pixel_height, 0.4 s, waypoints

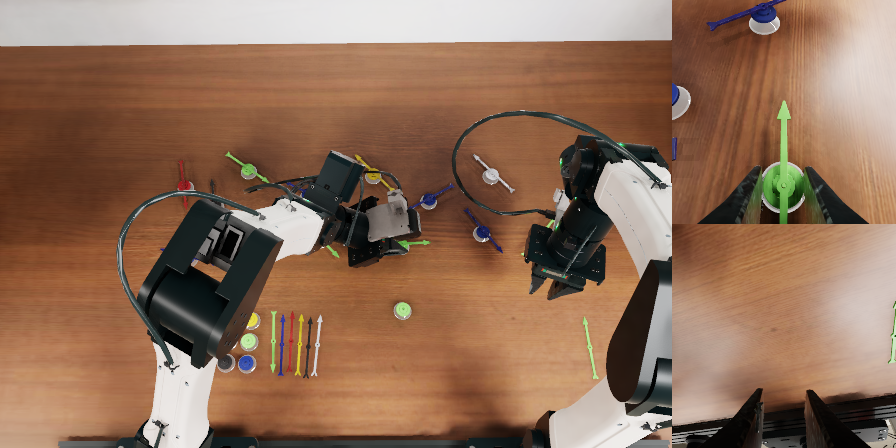R 296 802 230, -10 95 -31, 94 -1 -34, 23. L 97 878 328, 76 65 1, 3 -2 -100, 22. Camera 897, -1 92 38, 100 1 0

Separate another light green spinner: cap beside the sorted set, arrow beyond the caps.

R525278107497514501501 L401242044499495501478
